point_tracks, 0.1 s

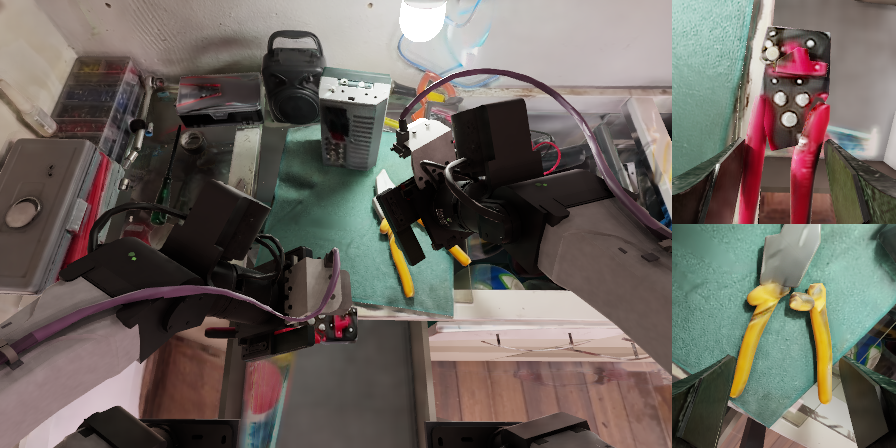R 128 3 543, -29 -6 95, 84 -49 22, 86. L -57 128 501, 62 34 70, 6 87 -48, 63. Camera 568, 0 -41 -91
0: (477.1, 233.1, 0.429)
1: (394.6, 244.3, 0.532)
2: (451.3, 208.6, 0.555)
10: (218.8, 301.4, 0.417)
11: (294.1, 350.6, 0.481)
12: (293.7, 289.2, 0.521)

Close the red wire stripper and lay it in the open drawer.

0: (476.9, 233.2, 0.429)
1: (394.3, 244.5, 0.532)
2: (451.5, 208.4, 0.555)
10: (239.2, 324.7, 0.414)
11: (312.0, 347.9, 0.493)
12: (309.8, 315.3, 0.511)
